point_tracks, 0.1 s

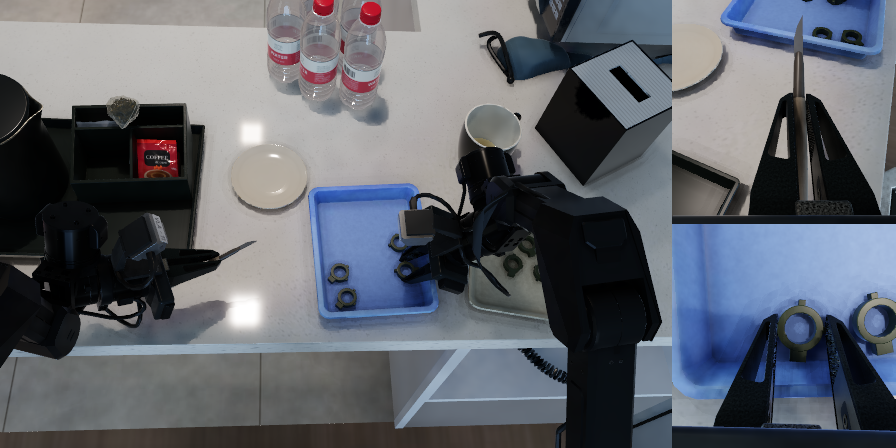R 106 65 964, -64 38 67, -4 -88 47, 28. L -164 48 864, 86 -14 50, 38 83 -41, 8. Camera 885, 8 -47 -88
0: (472.4, 237.9, 0.884)
1: (410.0, 283.5, 0.953)
2: (407.0, 253.6, 0.975)
10: (116.7, 277.2, 0.804)
11: (213.8, 269.8, 0.858)
12: (207.3, 251.4, 0.870)

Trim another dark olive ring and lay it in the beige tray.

0: (473.0, 236.7, 0.881)
1: (409.5, 273.4, 0.957)
2: (408.2, 260.8, 0.966)
10: (116.7, 276.9, 0.804)
11: (212.8, 266.9, 0.860)
12: (208.2, 253.9, 0.868)
